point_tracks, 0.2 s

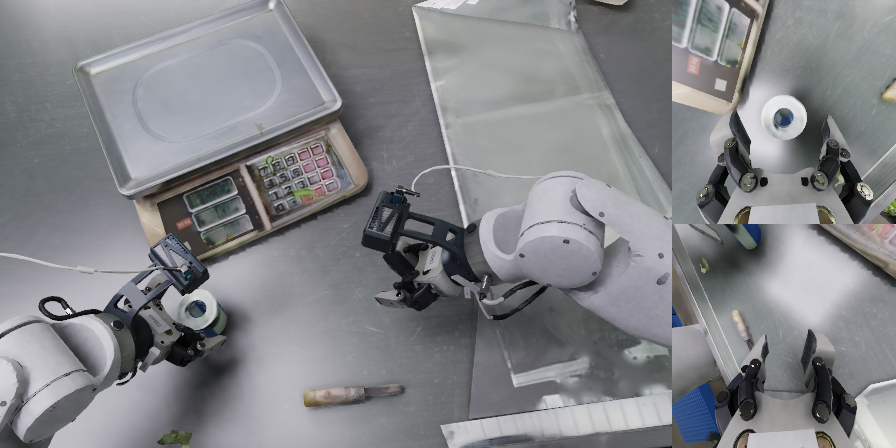R 68 78 730, -65 30 70, 34 -71 61, 47. L -186 118 754, 42 -11 90, 72 64 -26, 102. Camera 798, 0 -38 -92
0: (463.1, 261.1, 0.645)
1: (381.0, 305.0, 0.709)
2: (395.8, 264.7, 0.750)
10: (129.7, 338.8, 0.646)
11: (227.7, 344.2, 0.738)
12: (168.0, 281.9, 0.770)

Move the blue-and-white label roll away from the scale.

0: (463.1, 261.2, 0.645)
1: (380.9, 305.5, 0.709)
2: (395.9, 264.4, 0.751)
10: (135.0, 338.5, 0.654)
11: (231.2, 344.0, 0.746)
12: (172.8, 282.7, 0.777)
